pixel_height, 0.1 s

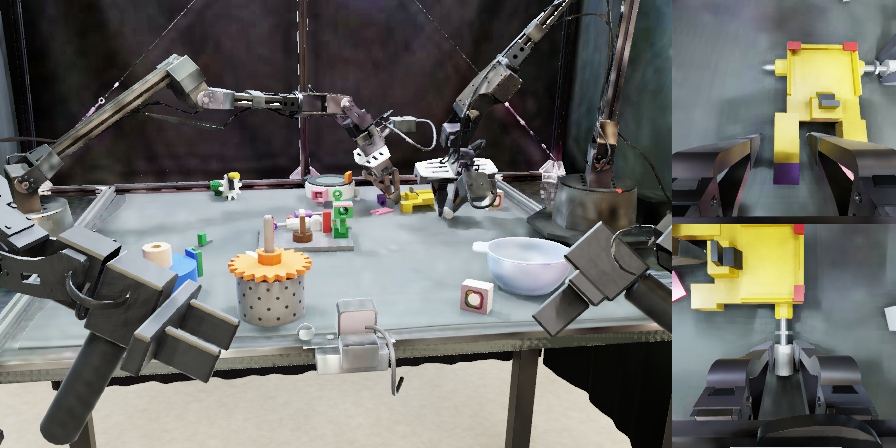R 214 348 1217, -8 94 33, 98 1 20, 15. L 117 350 1309, 52 85 11, 21 -1 -98, 40. Camera 369, 0 30 95, 100 0 0

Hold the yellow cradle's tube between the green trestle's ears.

R447207021500500500485 L394197016500500500501
